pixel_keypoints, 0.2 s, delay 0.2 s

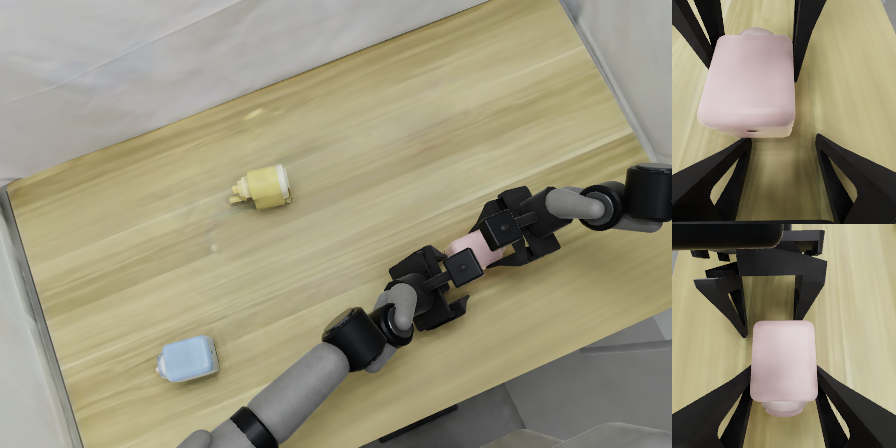R 222 34 905, -57 44 69, -42 -88 22, 53. L 178 84 934, 67 -15 73, 43 88 -21, 64. Camera 945, 0 -24 -97

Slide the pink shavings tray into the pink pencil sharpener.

R713480501658565502636505500 L575608501635620500607542502
